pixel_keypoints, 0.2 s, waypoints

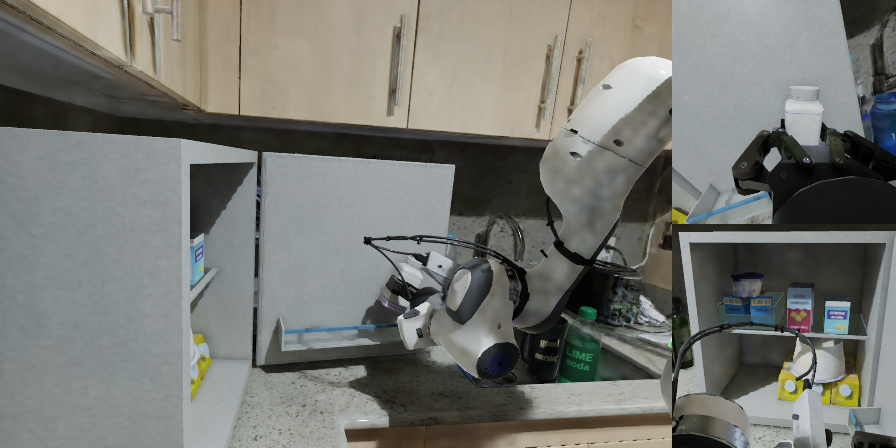R 158 144 863, -23 -17 96, 86 43 29, 57. Camera 489, 6 -98 -17

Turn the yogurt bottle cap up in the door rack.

R591625504562595513577595496
